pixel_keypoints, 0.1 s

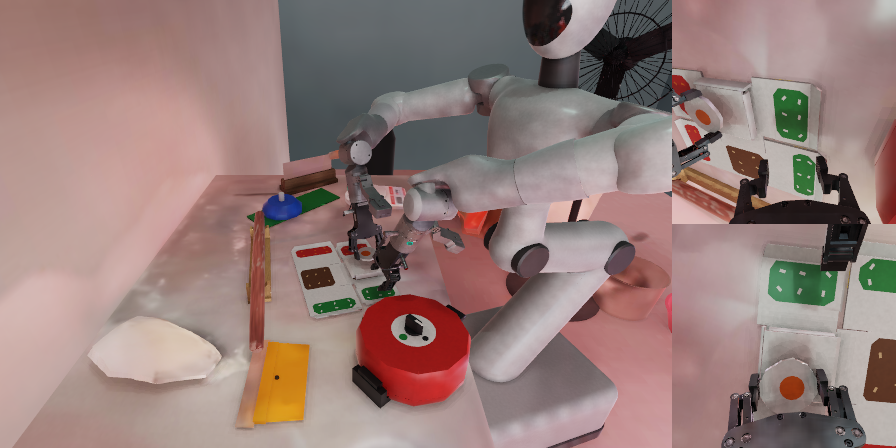R 84 70 1046, 16 96 22, -91 22 -34, 58. L 102 119 914, -26 60 75, 23 80 -56, 49. Camera 646, -1 -86 -51

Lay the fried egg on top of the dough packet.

R525478496542539494520548497 L563533500548594502539560498
